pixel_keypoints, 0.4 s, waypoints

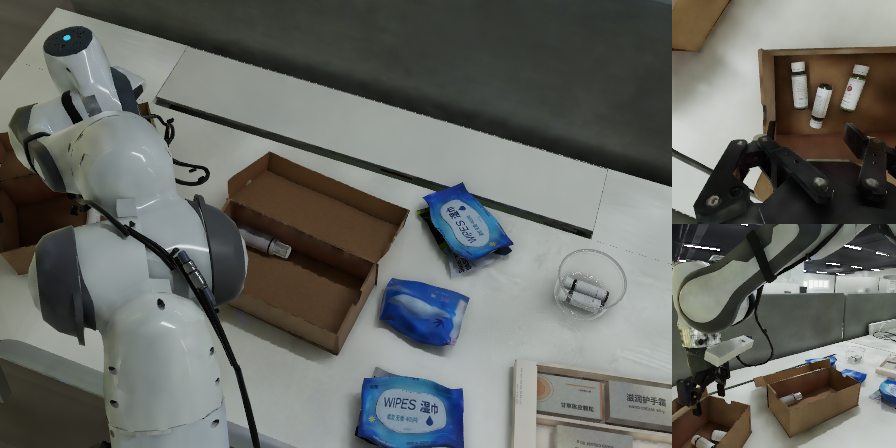R -377 -90 1371, 1 50 86, -97 21 -11, 74. Camera 1253, 0 -50 -86

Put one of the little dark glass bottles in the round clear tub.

R272364499316416500261434497
